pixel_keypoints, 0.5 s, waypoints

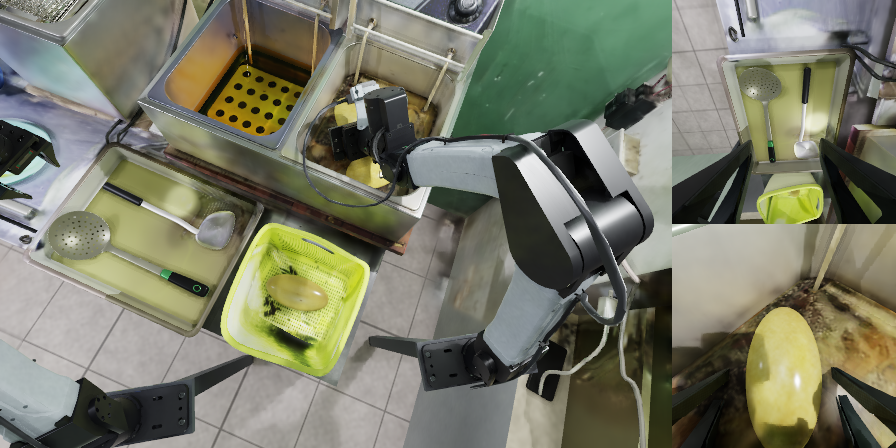R 40 -205 698, -32 -46 83, 93 -33 18, 97. L -532 -82 574, -10 31 95, 42 -85 32, 68. Camera 801, 7 -31 -95

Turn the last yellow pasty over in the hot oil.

R538374518488363512540340513 L142375499221401500183464497
